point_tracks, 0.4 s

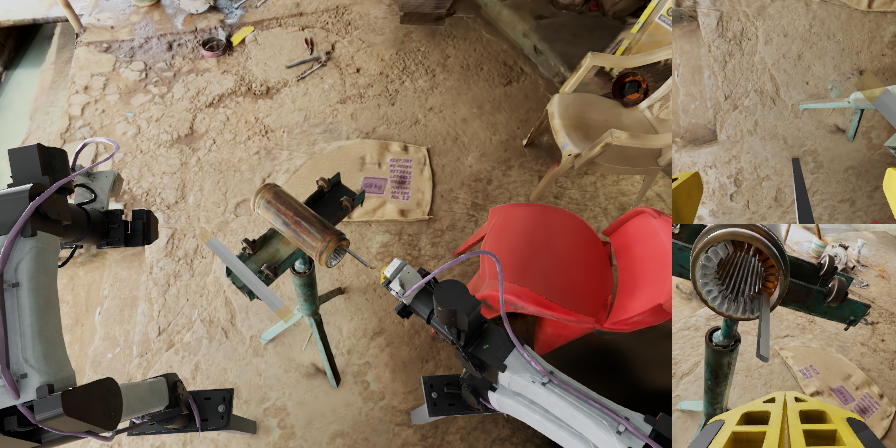R 107 101 783, -61 -47 64, 65 -76 6, 0. L -390 15 686, -2 11 99, 100 -7 2, 94. Camera 1583, -1 -52 -86
0: (432.1, 308.3, 0.706)
1: (384.4, 276.5, 0.783)
2: (390.6, 269.1, 0.784)
10: (77.4, 225.1, 0.567)
11: (153.0, 230.1, 0.688)
12: (89.4, 234.3, 0.685)

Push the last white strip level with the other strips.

0: (433.4, 309.7, 0.708)
1: (382.5, 280.2, 0.779)
2: (388.6, 272.8, 0.782)
10: (77.3, 225.2, 0.567)
11: (153.0, 230.1, 0.688)
12: (89.4, 234.3, 0.685)
